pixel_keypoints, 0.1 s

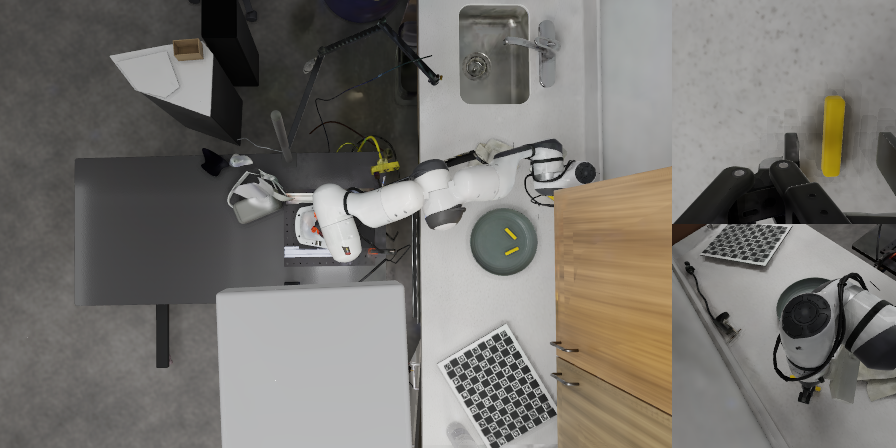R 788 -152 1997, 7 1 100, 79 -61 -4, 50. Camera 2010, 1 -2 -100

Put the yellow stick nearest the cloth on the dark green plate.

R722435504704447503717432504
